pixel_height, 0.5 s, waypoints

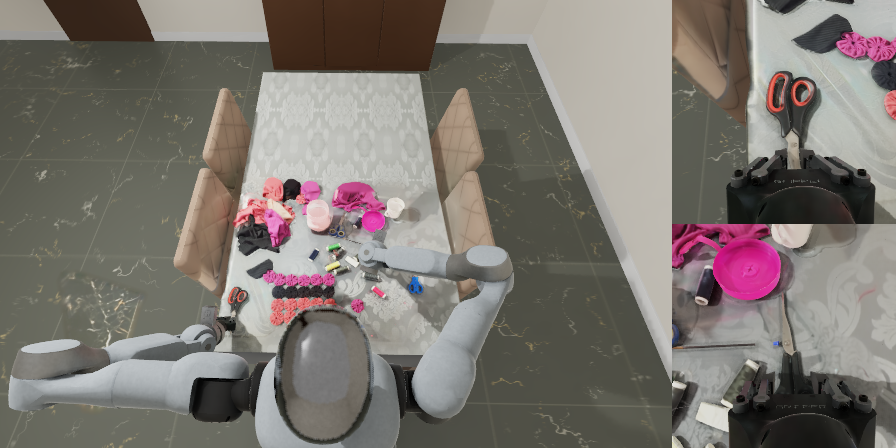R 157 1290 613, 15 90 40, 93 0 -36, 43. L -381 1292 372, 5 87 50, 99 0 -10, 16. Camera 1306, 0 86 51, 100 0 0

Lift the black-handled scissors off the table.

R376257013499500500457 L232318012500500500518
